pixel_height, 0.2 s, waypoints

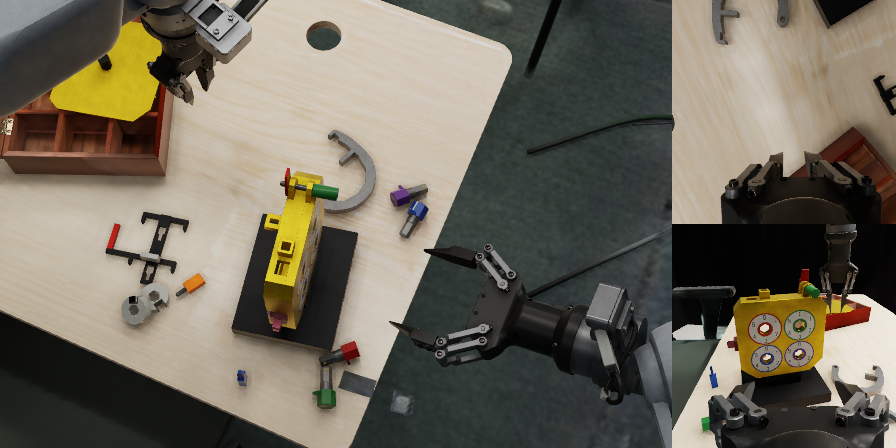R 81 898 304, -84 36 41, 44 0 90, 90. L -170 933 565, -4 100 8, -65 4 -76, 25. Camera 1015, 0 92 39, 100 0 0

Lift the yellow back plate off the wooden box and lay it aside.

R411287117 L176081091499488499501
